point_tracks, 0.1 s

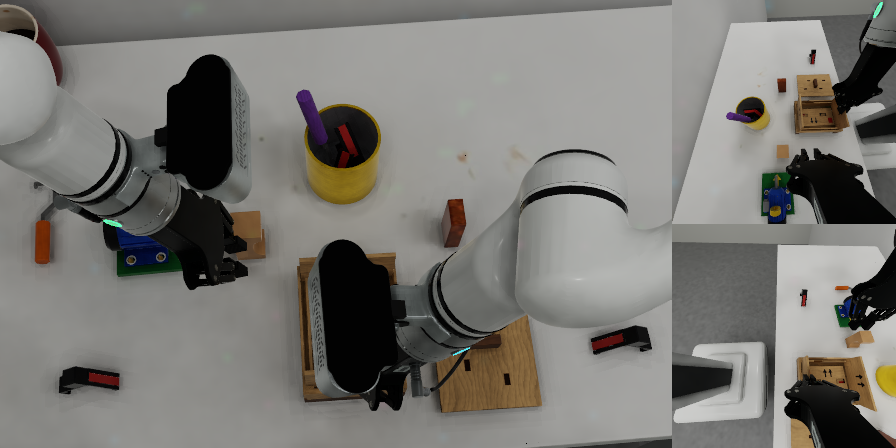R 18 129 724, -33 38 86, -7 -92 38, 3. L -92 29 732, 35 35 87, 7 92 -40, 17. Camera 795, 0 -39 -92
0: (413.0, 333.9, 0.621)
1: (357.4, 383.7, 0.719)
2: (355.4, 357.3, 0.728)
10: (160.8, 207.6, 0.627)
11: (233.3, 276.5, 0.725)
12: (232.3, 237.7, 0.739)

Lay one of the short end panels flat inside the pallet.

0: (414.2, 331.7, 0.611)
1: (357.7, 380.7, 0.710)
2: (355.9, 357.9, 0.718)
10: (160.7, 207.4, 0.628)
11: (233.2, 276.8, 0.725)
12: (232.1, 237.0, 0.740)
